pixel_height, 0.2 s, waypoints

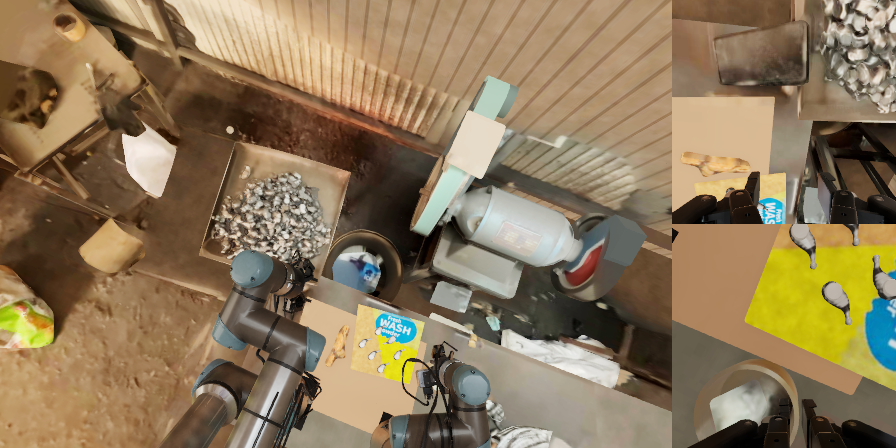R 302 1199 -171, 0 100 0, -12 0 99, 14. L -63 1042 43, 33 94 -10, 28 0 96, 52. Camera 1234, 1 98 21, 100 -1 0

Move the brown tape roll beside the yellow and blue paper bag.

R438367063500500500510 L310290193500500500499
